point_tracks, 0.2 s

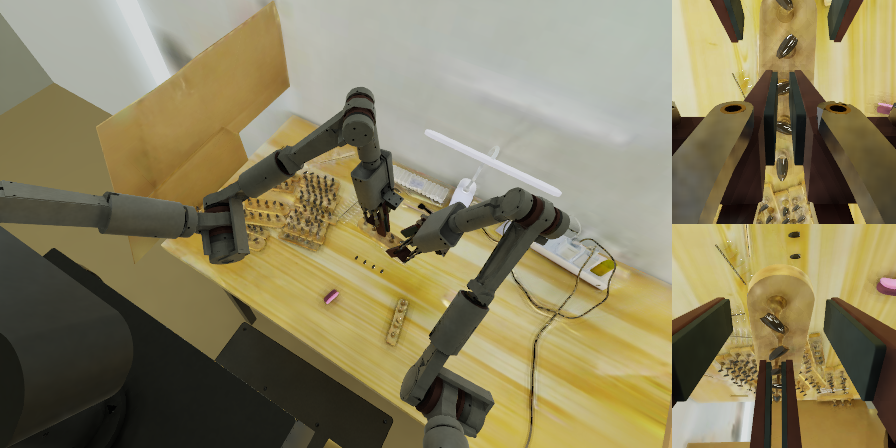R 140 43 807, -38 23 90, -60 68 -43, 54. L 105 9 806, 21 64 74, -60 68 -41, 7. Camera 853, 0 -53 -85
0: (432.0, 231.9, 0.699)
1: (407.3, 231.6, 0.822)
2: (389.9, 255.0, 0.791)
10: (376.2, 190.2, 0.717)
11: (379.9, 232.3, 0.800)
12: (386.5, 224.1, 0.811)

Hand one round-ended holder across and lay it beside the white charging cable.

0: (431.6, 232.3, 0.701)
1: (407.1, 231.8, 0.825)
2: (389.5, 255.6, 0.792)
10: (376.2, 190.3, 0.717)
11: (380.7, 231.3, 0.802)
12: (385.6, 225.1, 0.810)
